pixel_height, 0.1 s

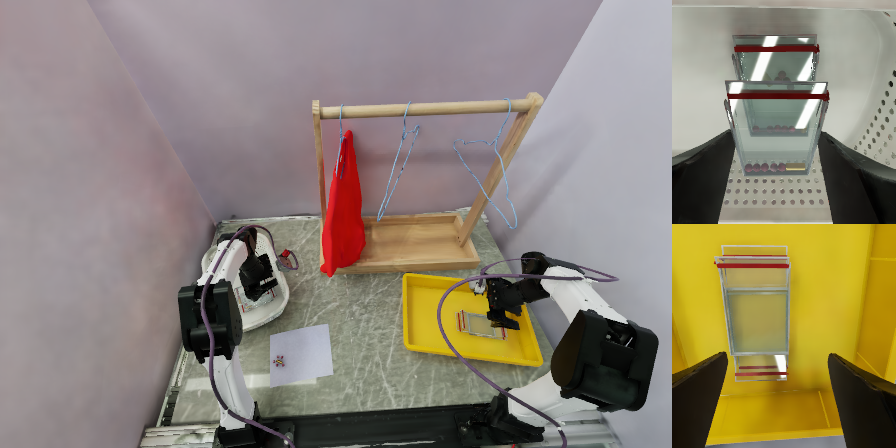R 434 802 346, -43 89 13, 18 -5 98, 85. L -297 821 438, 9 100 5, 42 1 -91, 66. Camera 893, -2 75 66, 100 3 0

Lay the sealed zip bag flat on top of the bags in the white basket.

R489314089494500505501 L255289066498497498488
